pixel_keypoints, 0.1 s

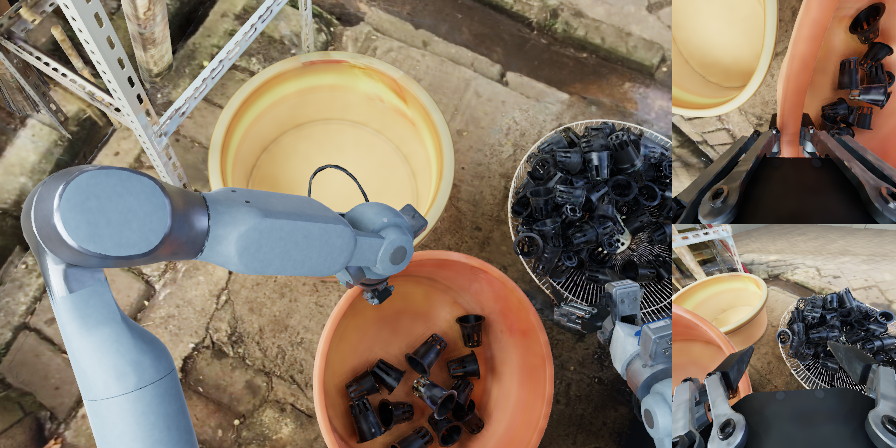R 408 88 1095, -17 -55 82, 98 -21 7, 101. L 46 114 1100, -1 32 95, 66 71 -23, 15. Camera 1452, 0 -33 -94

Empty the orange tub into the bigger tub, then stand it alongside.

L517545488515575493508561489
